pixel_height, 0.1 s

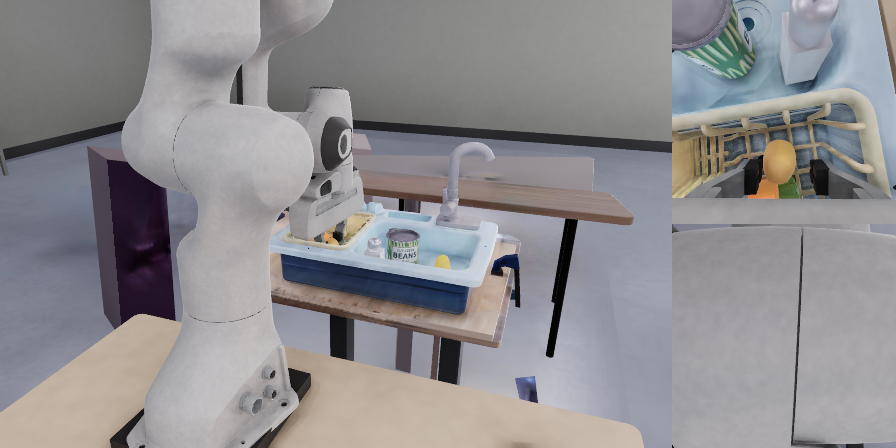R -13 394 903, 1 100 -1, -54 0 -84, 41. Camera 467, 0 37 93, 100 1 0

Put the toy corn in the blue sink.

R332242065500500501501
